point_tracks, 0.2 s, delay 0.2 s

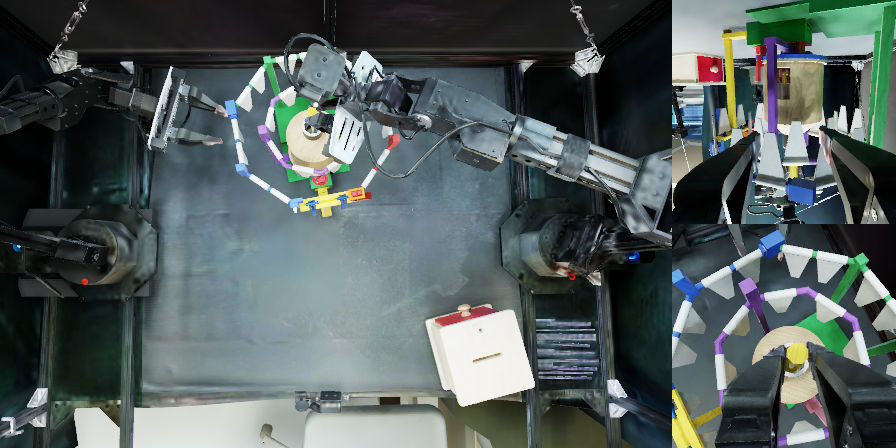R -37 -174 612, -68 -16 72, 33 -94 10, 15. L -219 -184 731, 91 23 35, 20 -97 13, 46. Camera 857, 2 -9 -100
0: (368.6, 110.5, 0.526)
1: (308.9, 124.3, 0.610)
2: (316.2, 104.1, 0.614)
10: (152.2, 105.0, 0.689)
11: (224.4, 110.3, 0.736)
12: (216.1, 143.1, 0.727)

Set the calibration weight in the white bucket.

0: (367.0, 113.3, 0.537)
1: (310.2, 122.5, 0.622)
2: (314.3, 111.1, 0.624)
10: (152.3, 104.9, 0.689)
11: (224.6, 110.0, 0.736)
12: (216.2, 143.3, 0.727)
